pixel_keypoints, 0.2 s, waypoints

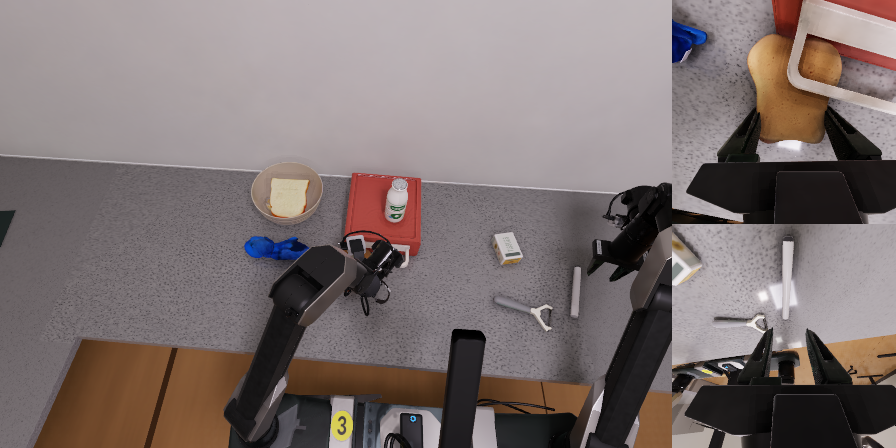R 608 112 951, -4 64 77, 94 28 -18, 42. L 52 134 1077, -7 4 100, 99 -14 8, 77. Camera 1002, -1 -53 -85

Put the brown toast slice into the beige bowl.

R795526500752568499777578501 L526587498536576498502584498
